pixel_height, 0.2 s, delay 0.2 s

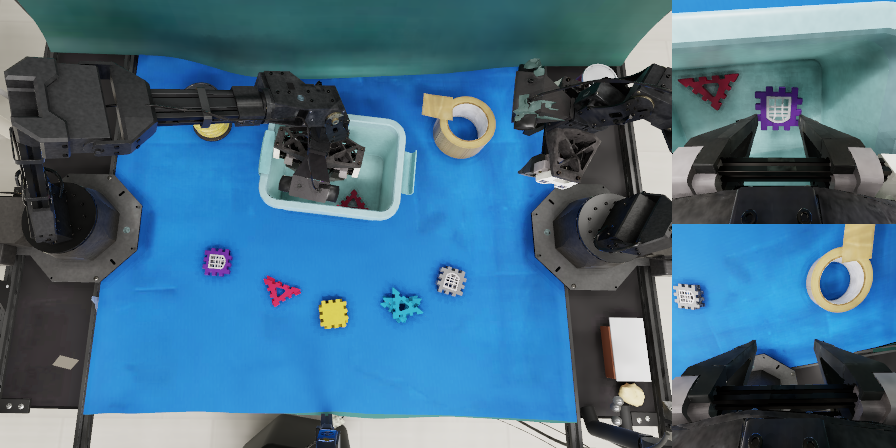R 317 629 257, -21 98 5, 20 -1 98, 60. L -22 763 262, -12 98 -18, -97 -8 21, 44. Camera 819, 2 98 21, 100 -2 0

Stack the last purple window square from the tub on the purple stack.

R527151190500500500501 L291171165503495495493
